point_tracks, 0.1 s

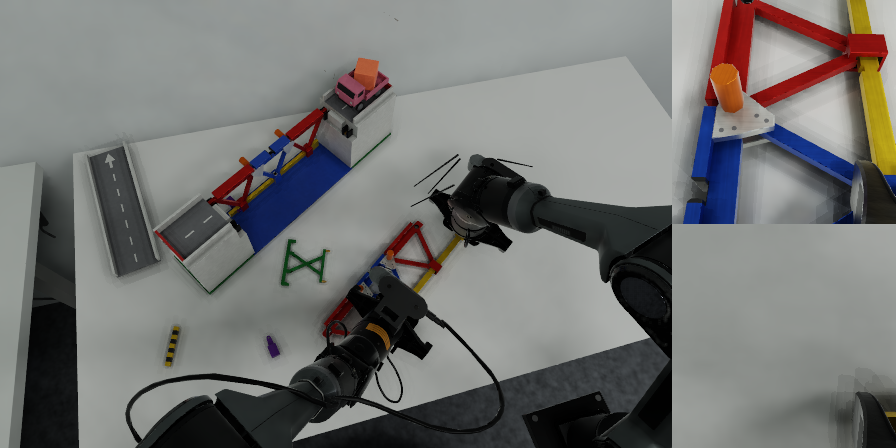R 228 7 795, 19 19 96, 76 59 -27, 17. L 115 125 736, 51 -28 81, 76 59 -28, 20. Camera 740, 0 -43 -90
0: (472.7, 213.2, 0.680)
1: (457.3, 221.8, 0.800)
2: (475.0, 234.3, 0.790)
10: (373.8, 336.2, 0.638)
11: (416.5, 308.8, 0.730)
12: (396.7, 293.3, 0.741)

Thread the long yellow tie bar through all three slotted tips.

0: (469.5, 217.6, 0.678)
1: (458.3, 228.5, 0.796)
2: (469.3, 236.5, 0.790)
10: (373.9, 336.3, 0.638)
11: (413.6, 306.5, 0.732)
12: (399.7, 295.6, 0.740)
